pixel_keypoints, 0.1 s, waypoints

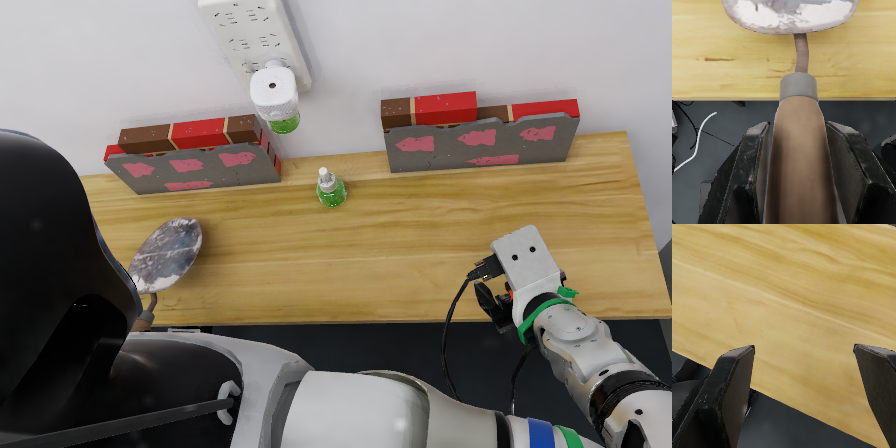R 206 66 636, -14 -28 95, 91 -41 1, 55. L -272 153 697, 16 -21 97, 98 -6 -17, 31. Camera 717, -20 -44 -88

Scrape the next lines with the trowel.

R716645500635598500693559500 L260775469328703475315701469
